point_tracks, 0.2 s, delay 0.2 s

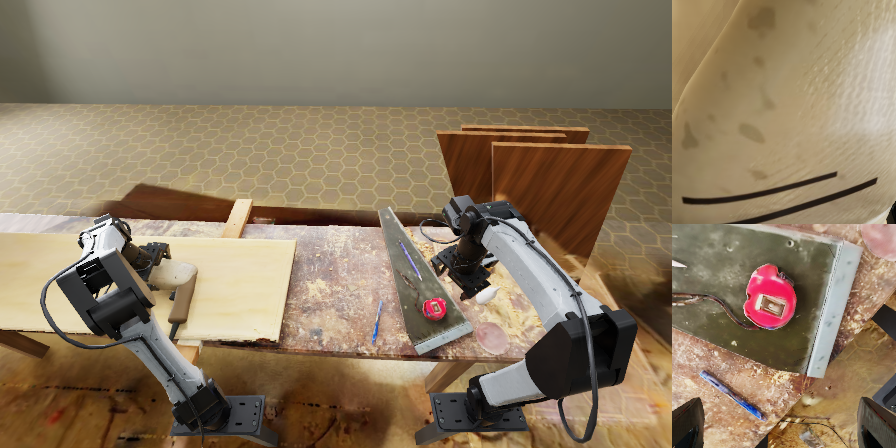R 288 149 717, 2 66 75, 52 63 -57, 76. L -536 150 886, 7 48 87, 10 -87 47, 98. Camera 838, -2 -66 -75
0: (468.0, 256.2, 0.627)
1: (438.5, 270.1, 0.744)
2: (467.6, 299.4, 0.689)
10: (134.3, 258.0, 0.781)
11: (168.0, 255.0, 0.914)
12: (153.0, 292.0, 0.858)

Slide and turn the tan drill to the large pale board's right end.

0: (468.0, 256.2, 0.627)
1: (438.4, 270.0, 0.744)
2: (467.7, 299.4, 0.689)
10: (143.8, 251.1, 0.806)
11: (173.8, 257.7, 0.935)
12: (154.3, 290.8, 0.859)
